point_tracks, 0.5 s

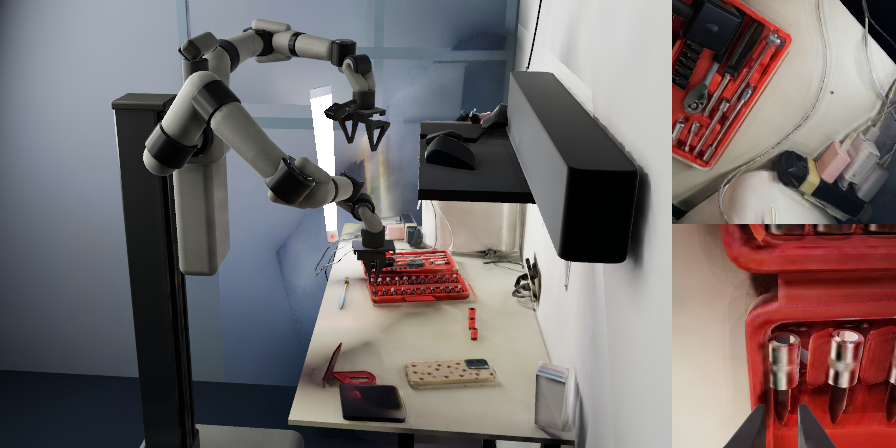R 91 135 1944, 0 94 34, 100 -2 6, 12. L 66 -205 1980, -2 94 35, -62 -29 73, 89. Camera 825, 0 -94 -34
0: (373.8, 233.1, 1.903)
1: (366.5, 278.6, 1.943)
2: (379.3, 278.3, 1.945)
10: (363.9, 95.6, 1.938)
11: (348.4, 138.2, 2.020)
12: (376.3, 147.6, 1.940)

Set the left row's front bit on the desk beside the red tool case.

0: (373.3, 236.5, 1.904)
1: (365.8, 281.9, 1.944)
2: (378.9, 281.6, 1.946)
10: (363.8, 95.6, 1.938)
11: (348.4, 138.3, 2.020)
12: (376.3, 147.6, 1.941)
